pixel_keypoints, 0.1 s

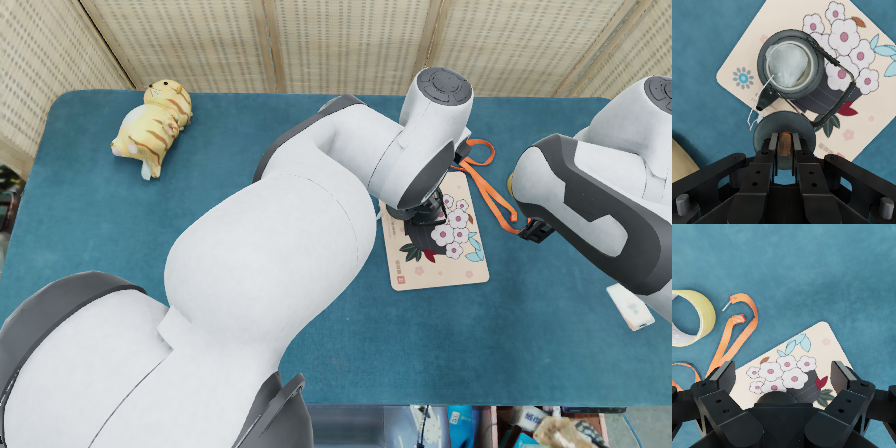R 348 -19 761, -4 36 93, -43 83 -34, 85. L 130 -45 821, 0 38 93, 69 68 -27, 11. Camera 879, 1 -37 -93

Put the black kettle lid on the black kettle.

R736442494706449496690526493 L582416504574467505567457502
